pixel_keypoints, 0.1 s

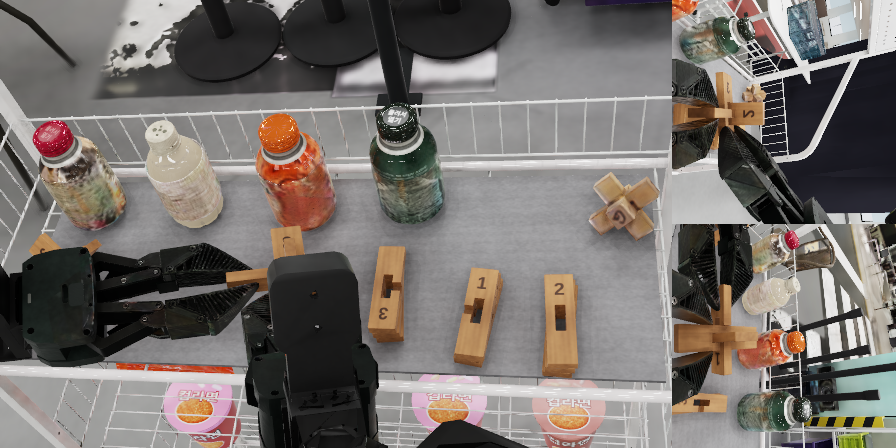R -32 61 712, -14 -40 91, 99 -10 10, 24. L -77 48 729, 98 -13 11, 17 87 -47, 8. Camera 733, -19 -58 -79

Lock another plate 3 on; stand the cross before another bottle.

R475746505447620506472616502 L257619501407604503405572498
